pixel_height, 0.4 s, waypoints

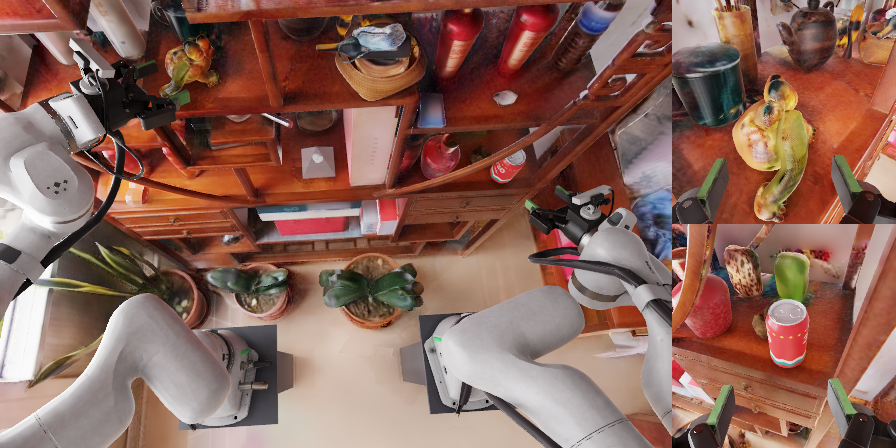R 506 983 409, -35 47 81, 92 0 40, 83. L -310 641 502, 65 32 68, 72 0 -69, 90. Camera 1122, -1 95 32, 100 1 0

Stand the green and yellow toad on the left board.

R542196139500500500499 L186068475499497501501
